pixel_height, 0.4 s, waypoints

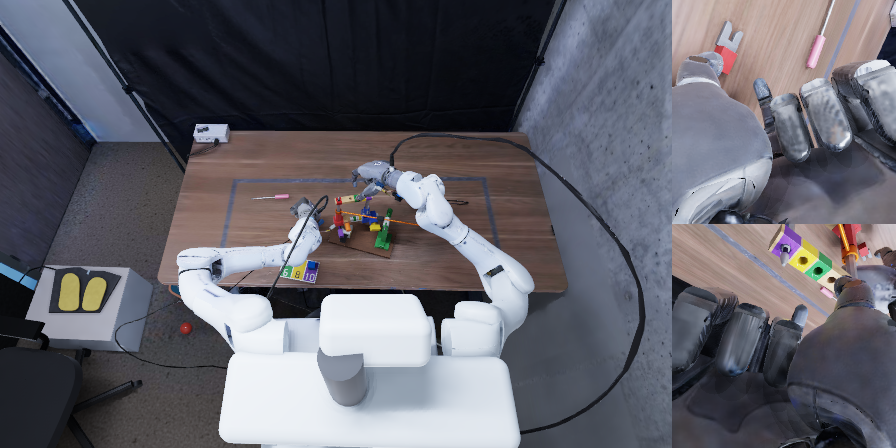R 45 1033 685, -28 96 -1, 14 3 -99, 37, tips -54 -142 240, -50 -187 240, -25 -147 137, -3 -149 133, 15 -155 126. L -163 1261 690, -61 79 9, 7 -6 100, 36, tips -74 144 228, -73 189 228, -35 153 129, -16 156 127, 5 164 120. Camera 1321, -2 88 48, 100 2 0

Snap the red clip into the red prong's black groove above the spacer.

R354199245500500501503t500500500i500501500 L301229014501502500495t501502499i500499500r500500500
